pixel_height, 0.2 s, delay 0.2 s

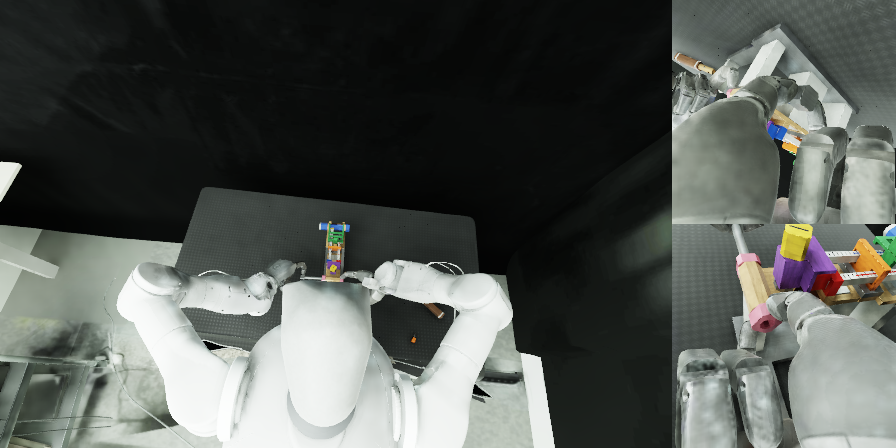R 46 1147 315, -95 17 28, 4 -80 60, 19, tips -40 -83 194, -38 -109 194, -21 -77 97, -3 -80 91, 17 -87 79. L -93 1150 328, 51 86 0, -1 1 100, 14, tips -41 89 191, -40 110 192, -20 80 100, 0 82 92, 19 85 84. Camera 1242, 2 90 43, 100 -2 0

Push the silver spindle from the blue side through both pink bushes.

R342281096500500500481t500500500i500500500m500500500 L307278092500500499486t500500500r500500500l500500500
